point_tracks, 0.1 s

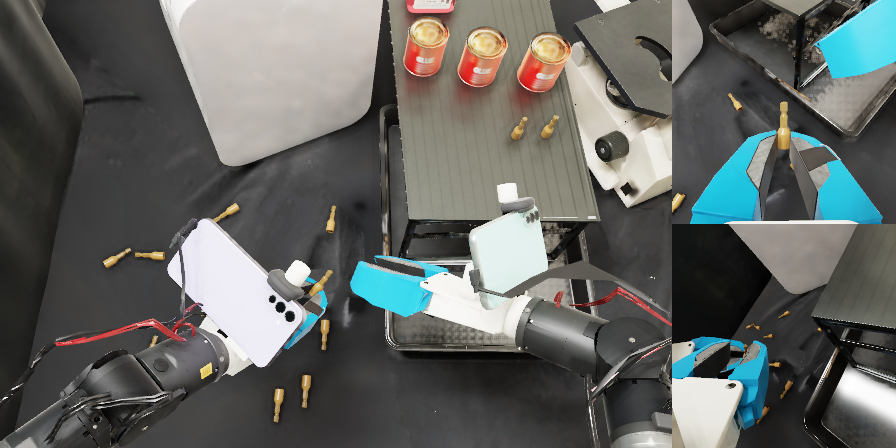R 43 55 730, -73 -25 63, 67 -12 73, 26. L -29 88 774, 51 -19 84, 69 67 -27, 11. Camera 886, 2 -40 -92
0: (457.3, 302.8, 0.655)
1: (359.6, 273.1, 0.713)
2: (383.5, 266.2, 0.747)
10: (255.6, 322.9, 0.673)
11: (321.7, 301.1, 0.770)
12: (305.3, 284.2, 0.778)

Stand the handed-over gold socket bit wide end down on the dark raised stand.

0: (451.8, 306.1, 0.655)
1: (351.9, 278.8, 0.709)
2: (375.4, 271.4, 0.745)
10: (258.8, 317.6, 0.664)
11: (325.2, 289.3, 0.759)
12: (314.8, 277.7, 0.764)
